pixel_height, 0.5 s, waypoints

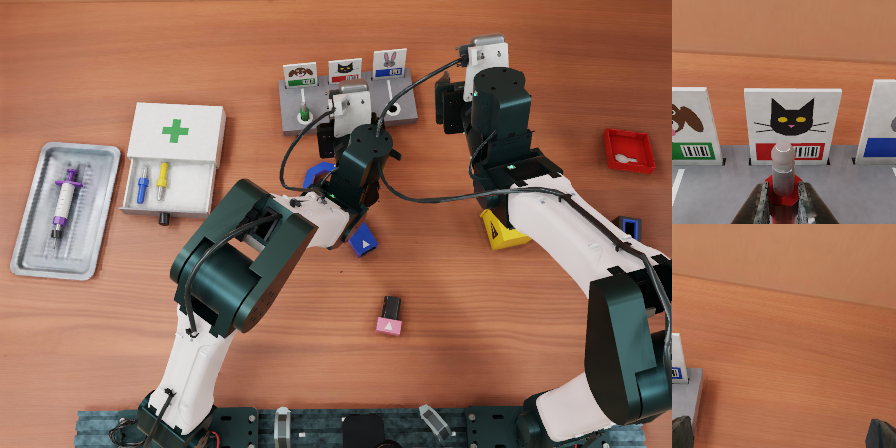R 191 726 467, 1 44 90, 99 -13 5, 71. L 9 813 480, -9 24 97, 99 -2 10, 14. Camera 897, -1 95 32, 100 1 0

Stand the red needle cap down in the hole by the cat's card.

R472076170500500500501 L349103074500499501493
